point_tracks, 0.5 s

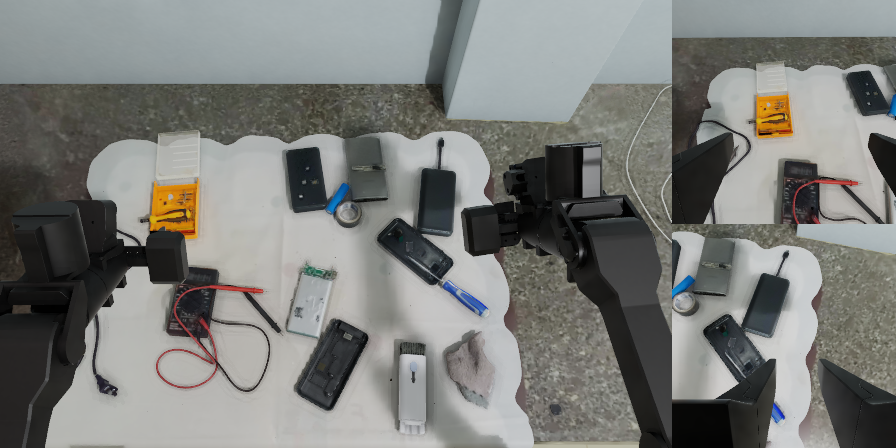R 255 -12 760, -5 -15 99, 99 -15 2, 27. L -274 13 701, 0 -40 92, 100 0 1, 86. Camera 924, 0 -45 -89
0: (552.6, 229.1, 0.641)
1: (498.7, 218.1, 0.759)
2: (530.9, 213.3, 0.760)
10: (89.8, 279.3, 0.592)
11: (168.2, 234.1, 0.702)
12: (87.6, 233.9, 0.701)

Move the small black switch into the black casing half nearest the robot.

0: (595.0, 276.8, 0.589)
1: (535.9, 232.8, 0.699)
2: (571.7, 231.6, 0.699)
10: (89.8, 279.3, 0.591)
11: (168.2, 234.0, 0.702)
12: (87.5, 233.8, 0.701)
